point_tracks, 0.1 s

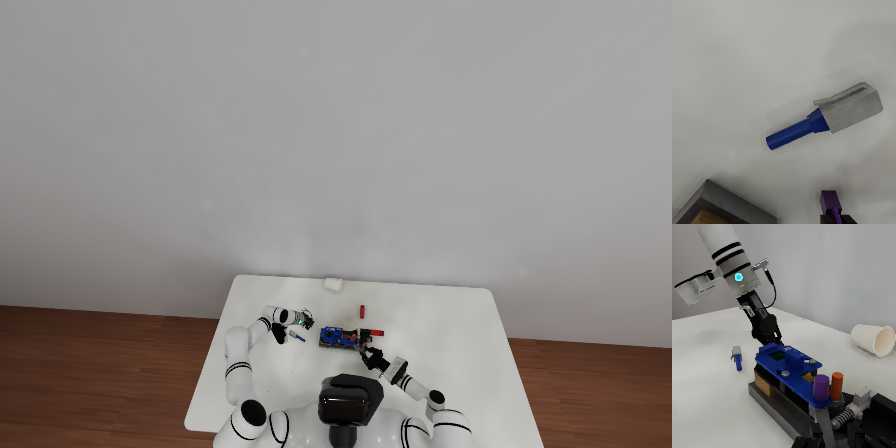R 124 547 1163, -66 -21 72, 70 -54 47, 25. L -120 470 1316, 42 37 83, -53 -65 55, 11. Camera 1338, 0 -66 -75
0: (387.3, 368.8, 1.076)
1: (361.7, 356.0, 1.152)
2: (368.4, 348.0, 1.173)
10: (297.8, 319.4, 1.216)
11: (309.7, 318.6, 1.324)
12: (312.7, 324.0, 1.308)

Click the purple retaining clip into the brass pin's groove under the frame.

0: (387.3, 368.8, 1.076)
1: (361.6, 356.1, 1.152)
2: (368.4, 347.9, 1.174)
10: (297.9, 319.4, 1.216)
11: (310.0, 319.0, 1.323)
12: (312.5, 323.5, 1.309)
